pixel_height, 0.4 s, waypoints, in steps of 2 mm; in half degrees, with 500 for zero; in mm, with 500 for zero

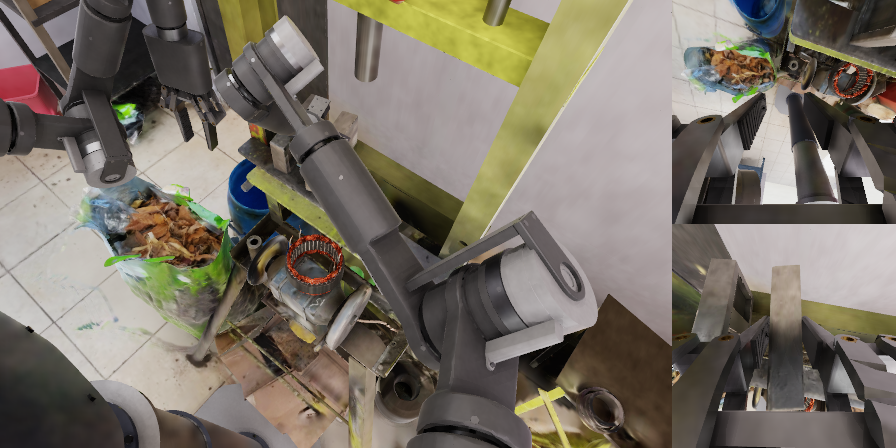R -6 585 528, 30 80 52, 88 -2 -47, 33. L -240 562 515, -5 99 -13, 92 0 -39, 43. Camera 1654, 0 86 51, 100 0 0

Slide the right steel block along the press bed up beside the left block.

R329138536501501500467 L200138546500500500502
